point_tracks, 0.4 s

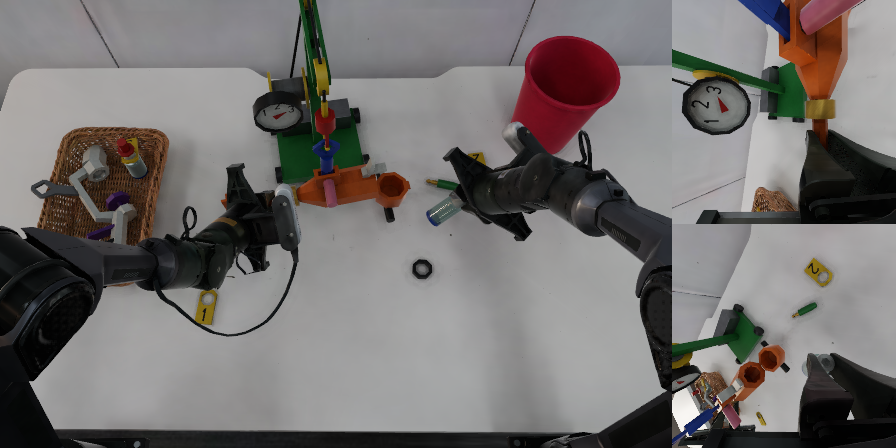R 198 -41 824, -25 2 97, 68 71 16, 19. L -108 -35 852, 29 -39 87, 19 92 35, 16. Camera 853, -2 -43 -90
0: (508.1, 191.4, 0.708)
1: (456.2, 188.5, 0.821)
2: (472.8, 206.9, 0.827)
10: (233.9, 232.6, 0.748)
11: (271.2, 212.5, 0.859)
12: (265.9, 191.4, 0.846)

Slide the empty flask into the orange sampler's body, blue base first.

0: (510.1, 161.8, 0.715)
1: (449.7, 176.0, 0.820)
2: (453.7, 188.3, 0.820)
10: (233.9, 232.7, 0.748)
11: (269.9, 208.0, 0.856)
12: (267.0, 196.3, 0.849)
